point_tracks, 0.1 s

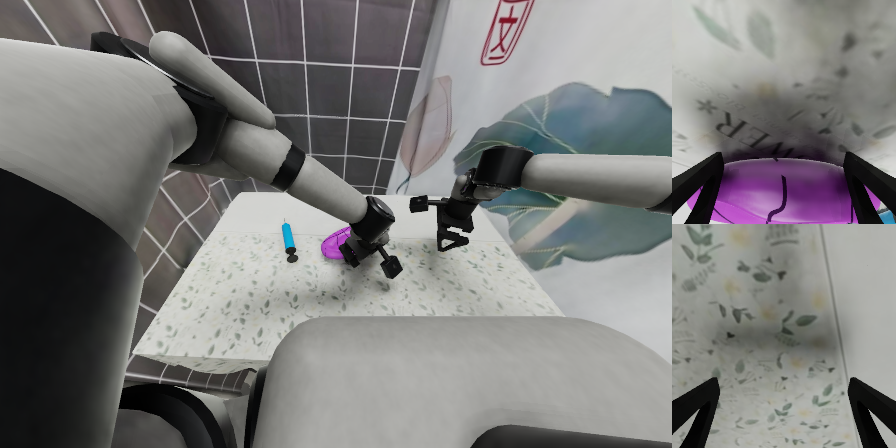R 293 33 520, 1 69 72, 34 -68 65, 89. L 66 86 556, -17 51 84, -78 46 -43, 83. Base. Camera 484, -1 -69 -72
0: (462.6, 202.2, 0.434)
1: (442.3, 251.1, 0.485)
2: (441.4, 222.6, 0.556)
10: (371.6, 234.2, 0.455)
11: (345.0, 262.6, 0.534)
12: (370.4, 244.1, 0.578)
base: (0.000, 0.000, 0.000)

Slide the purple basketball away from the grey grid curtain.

0: (462.6, 202.3, 0.434)
1: (442.3, 251.1, 0.485)
2: (441.4, 222.5, 0.556)
10: (366.0, 229.9, 0.465)
11: (341.0, 258.4, 0.545)
12: (366.6, 241.0, 0.588)
